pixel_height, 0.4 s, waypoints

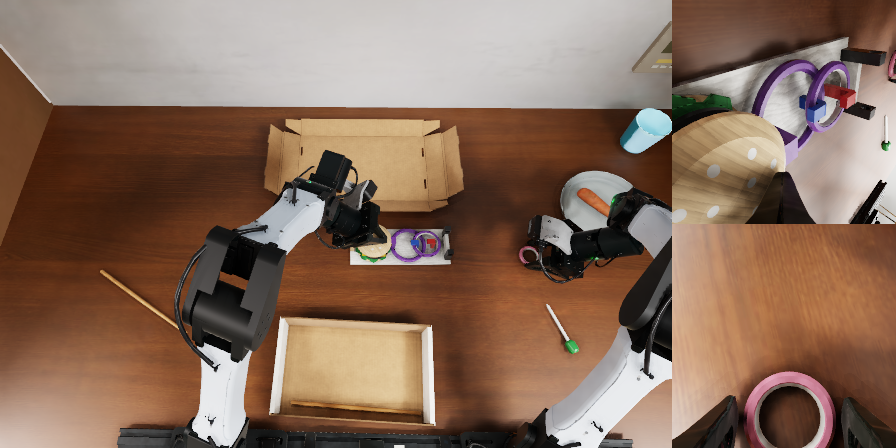R 401 855 324, -56 81 17, 28 0 96, 52. L 83 810 344, 72 69 -6, 69 -73 -3, 0. Camera 868, -1 91 42, 100 1 0

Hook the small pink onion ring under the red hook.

R534255013500500499479 L376238047500497505500
